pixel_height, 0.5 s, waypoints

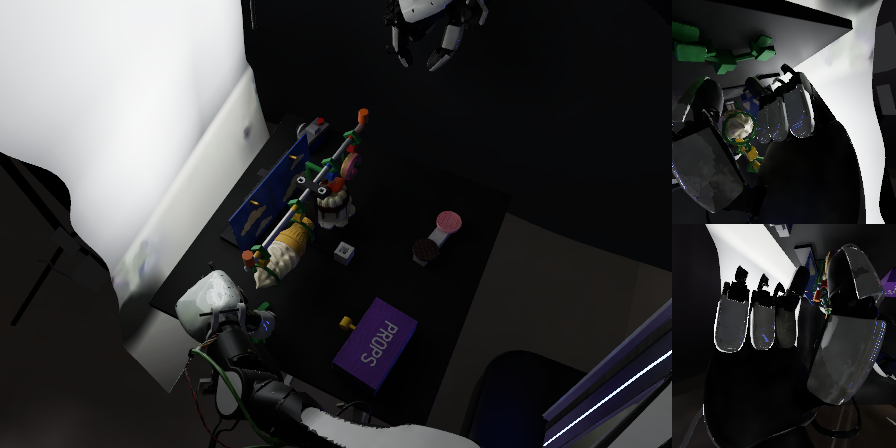R 148 632 734, -11 82 -56, 98 1 -19, 24, tips 36 96 70, 38 47 75, 22 74 7, 37 72 -7, 50 71 -23. L -130 800 348, 47 71 53, -75 0 66, 29, tips 24 -98 78, 24 -42 79, 19 -76 9, 34 -74 0, 49 -77 -18. Camera 832, 0 84 54, 100 0 0

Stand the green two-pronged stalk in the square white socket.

R420063200500500500506t500500500i500500500 L257313006500500500506t500500500i500499500l500500500
